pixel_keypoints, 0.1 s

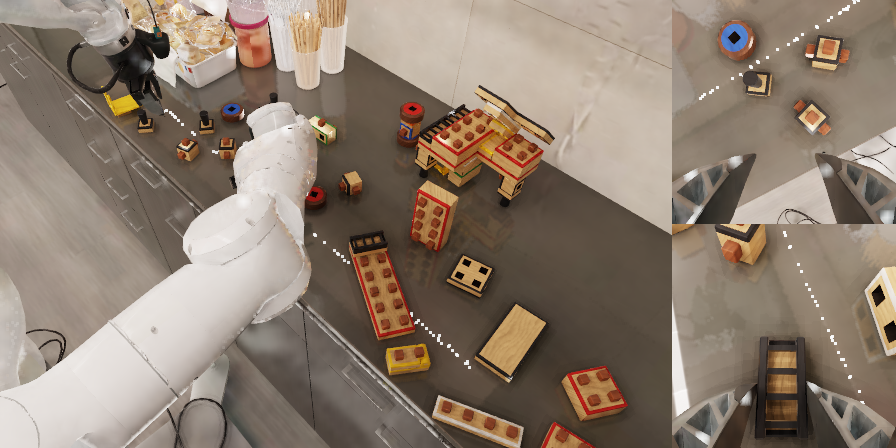R -140 -79 1073, -21 19 96, 91 -32 26, 31. L -349 -240 1063, 19 46 87, 26 83 -50, 43. Camera 807, 0 -63 -78

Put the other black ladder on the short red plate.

R434400481425431487434427479 L294254500327339499324302501
